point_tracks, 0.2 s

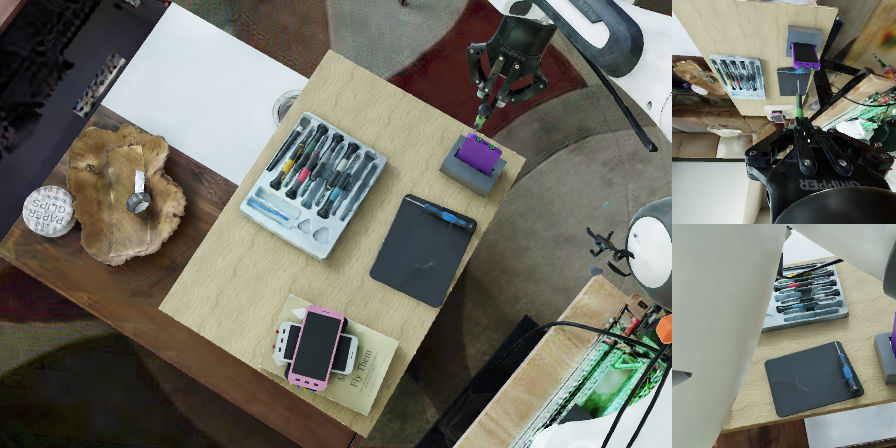R 231 -178 1194, -29 71 64, 87 47 -13, 11. Camera 1643, 0 -24 -97
0: (521.3, 40.0, 1.118)
1: (477.5, 103.1, 1.196)
2: (495.5, 112.2, 1.192)

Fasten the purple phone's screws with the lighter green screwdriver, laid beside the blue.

0: (533.4, 32.5, 1.136)
1: (490.8, 99.2, 1.205)
2: (502.5, 105.2, 1.202)
